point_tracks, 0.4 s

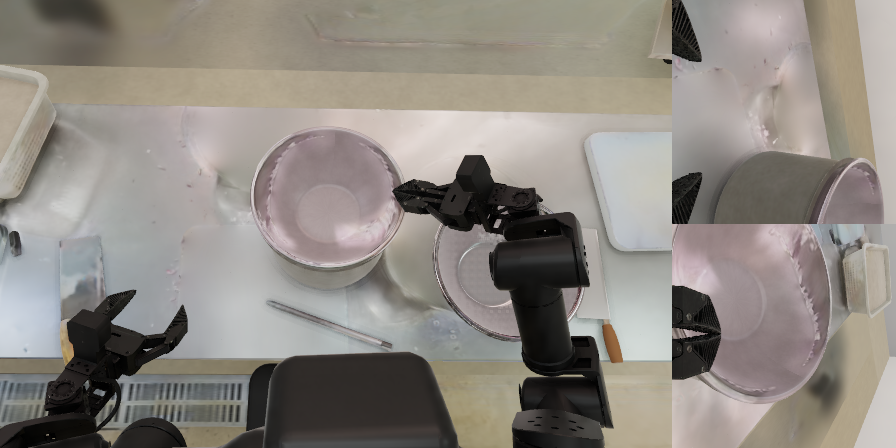R 126 -62 842, -73 -19 65, 48 -83 29, 0. L -333 134 808, 21 -53 82, 96 28 -6, 95. Camera 1055, 3 -33 -94
0: (452.3, 202.9, 0.764)
1: (395.9, 197.5, 0.839)
2: (400.2, 189.5, 0.845)
10: (126.1, 340.2, 0.709)
11: (192.2, 301.8, 0.804)
12: (137.2, 284.6, 0.811)

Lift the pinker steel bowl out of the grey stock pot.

0: (445.3, 208.9, 0.791)
1: (391.3, 203.1, 0.867)
2: (395.6, 195.4, 0.873)
